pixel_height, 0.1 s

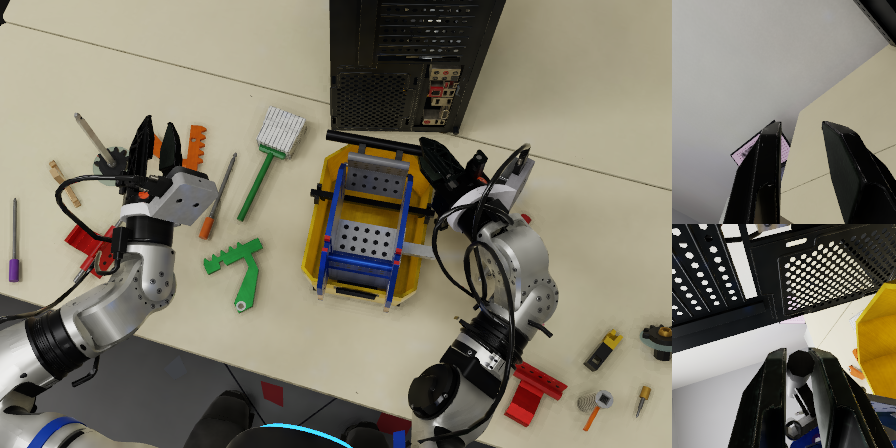R 104 758 351, -48 23 85, -6 95 -30, 13. L -193 700 349, 3 -9 100, 67 74 5, 24. Camera 942, 0 95 32, 100 0 0

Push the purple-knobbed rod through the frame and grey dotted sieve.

R424151182499500501487 L159129242500500500499
